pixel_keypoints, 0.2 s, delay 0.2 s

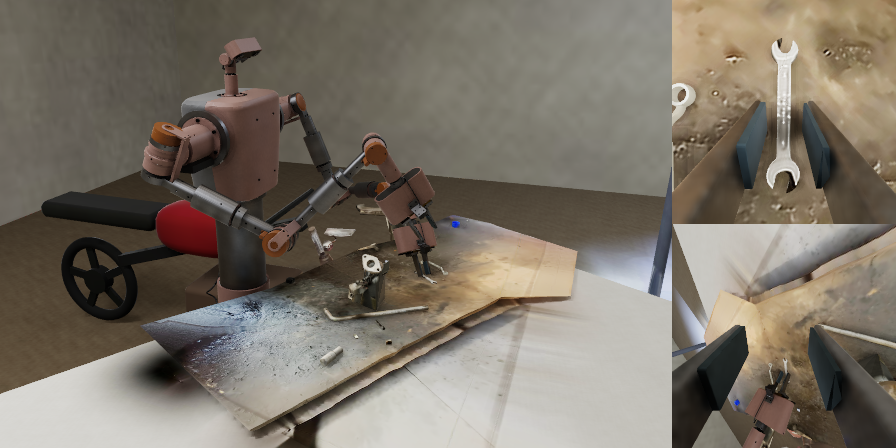R 243 15 1667, 52 75 41, -79 61 -12, 42. L 291 158 2040, 23 97 -10, -88 16 -45, 24. Camera 865, 0 -94 -34

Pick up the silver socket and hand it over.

R568457500597499500581517500 L578516499579571496595565502
